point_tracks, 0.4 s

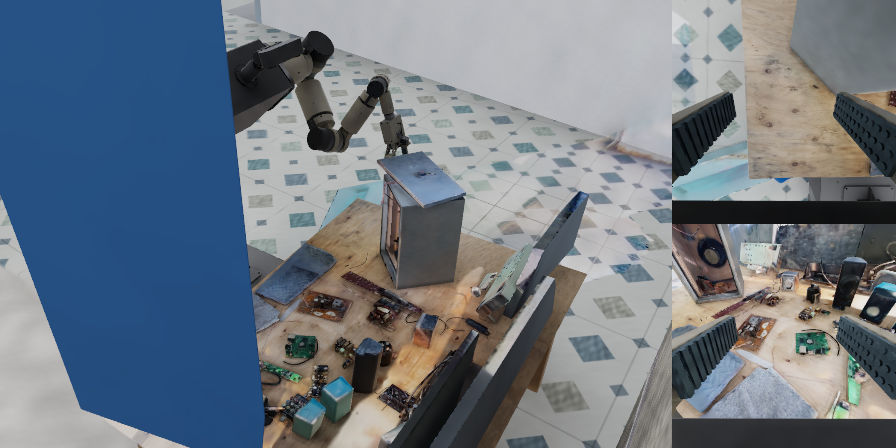R -257 159 1715, 93 32 20, -3 59 -80, 76. L 236 -206 2126, 26 89 37, -56 46 -70, 76. Camera 1304, 0 -83 -56
0: (207.0, 266.2, 1.691)
1: (249.7, 268.0, 1.753)
2: (244.6, 290.1, 1.676)
10: (394.0, 135.0, 2.081)
11: (395.1, 171.8, 2.093)
12: (407.9, 161.5, 2.159)

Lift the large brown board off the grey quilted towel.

0: (237.0, 274.8, 1.761)
1: (271.2, 274.3, 1.851)
2: (275.4, 294.7, 1.776)
